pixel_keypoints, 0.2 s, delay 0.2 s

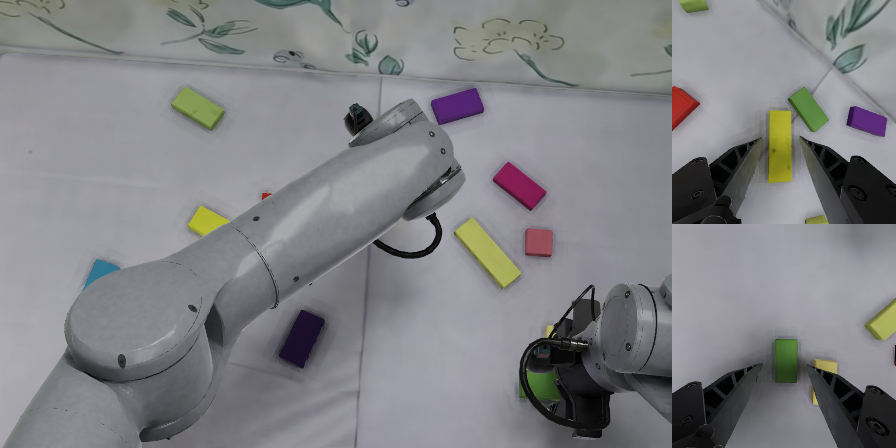R 241 174 1054, -18 31 93, 8 -94 33, 50. L 54 -57 1147, -8 0 100, 81 -59 6, 44. Camera 1097, 0 -33 -94

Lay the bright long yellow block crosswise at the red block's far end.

R763706500716778501717691499 L558432515565418514526460514
